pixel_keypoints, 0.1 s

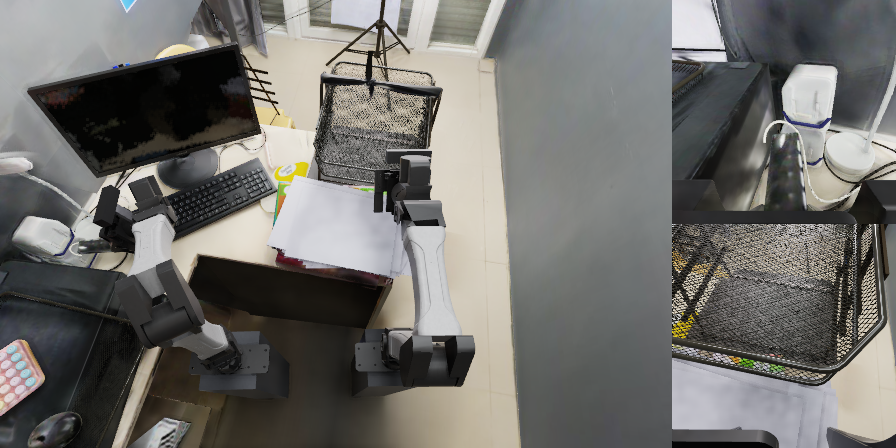R 148 -55 892, -2 -34 94, 100 -1 2, 74. L -549 49 910, -93 27 24, -11 -85 52, 35. Camera 984, 1 -46 -89

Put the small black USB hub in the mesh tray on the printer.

R569490500541467500578466500 L309493413269512404266523422
